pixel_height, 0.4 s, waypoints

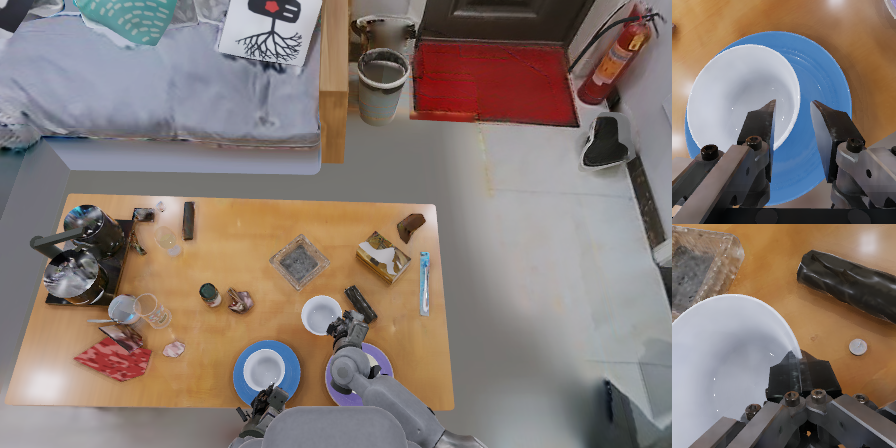R 43 1400 397, -7 78 62, 92 29 -26, 5. L -133 1387 195, 12 76 63, 82 28 -49, 24. Camera 1510, 2 89 46, 100 -2 0

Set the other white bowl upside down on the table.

R329321139490504550495 L275372163482490455538
